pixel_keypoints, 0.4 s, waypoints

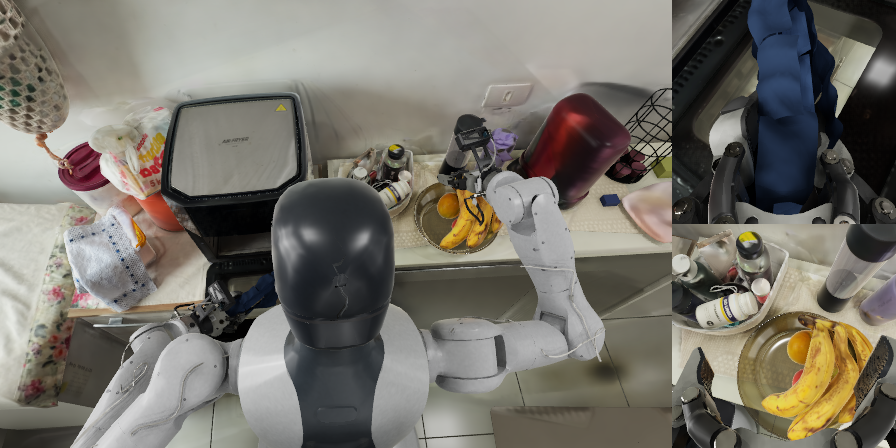R 312 -135 1011, -24 -37 90, 95 -29 14, 121. L -241 214 1074, 67 -28 69, 60 74 -29, 32. Camera 1106, -1 -49 -87

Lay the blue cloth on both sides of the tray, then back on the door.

L367646504415636500399598508
